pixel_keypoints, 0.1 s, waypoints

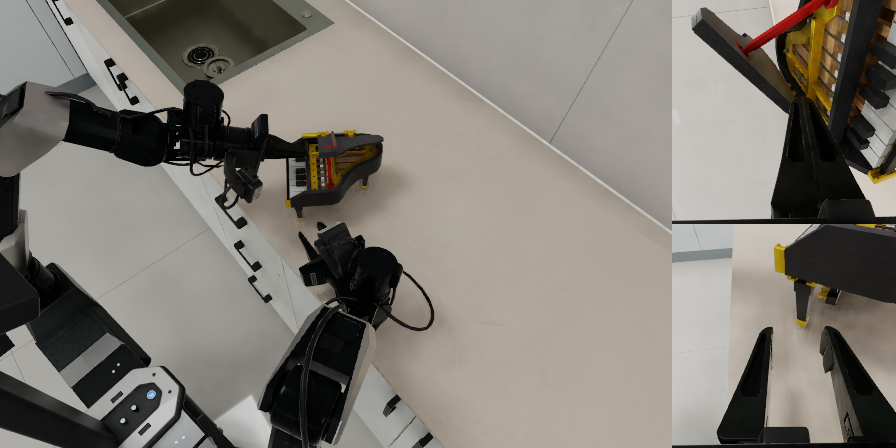R -42 17 805, -52 -64 57, 85 -45 27, 29. L -62 -126 800, 95 6 32, -30 51 80, 0. Camera 750, -1 -52 -85

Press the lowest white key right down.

R512586500463524500489504501 L387339495449375521454365524
